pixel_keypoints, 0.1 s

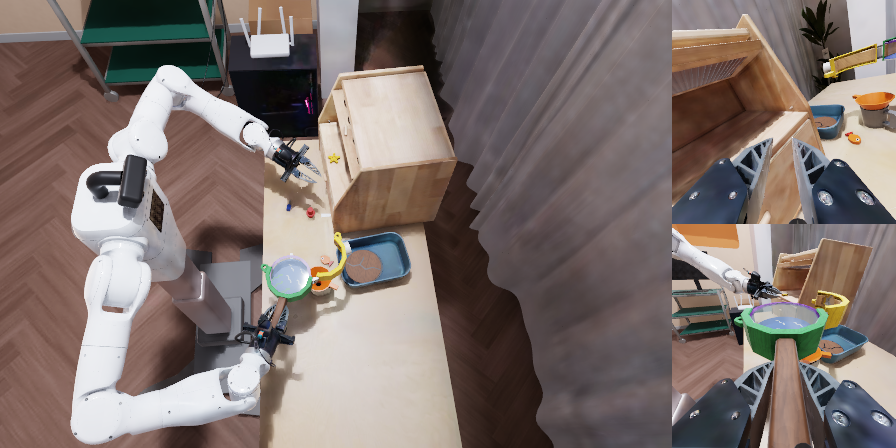R -163 252 1254, 23 -64 74, 97 23 -10, 24. L -71 -157 1479, 81 58 -8, -58 81 -2, 21. Camera 1431, 1 -46 -89

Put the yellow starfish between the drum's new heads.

R430680500441628499448630501 L454383498479420507486403513
